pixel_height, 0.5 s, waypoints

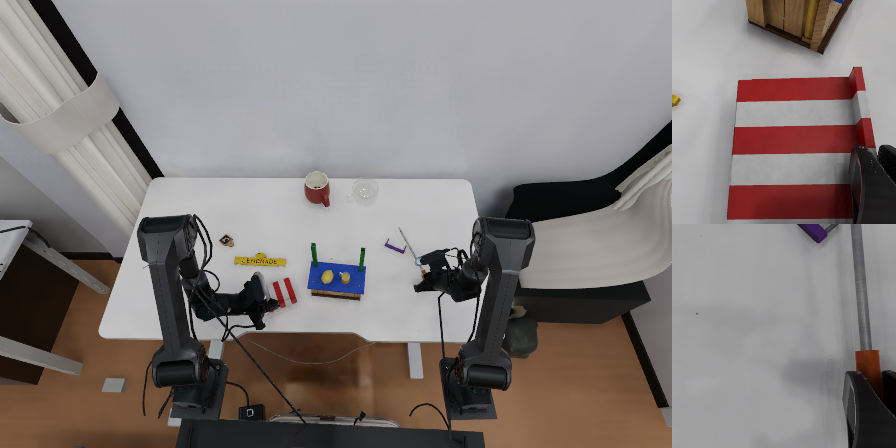R 273 1043 450, -18 85 50, 93 -2 38, 11. L -186 1032 356, 67 71 22, 37 -6 -93, 5. Camera 1090, -1 85 52, 100 1 0

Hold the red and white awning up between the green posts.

R432273095520464482489 L289311149512520501495
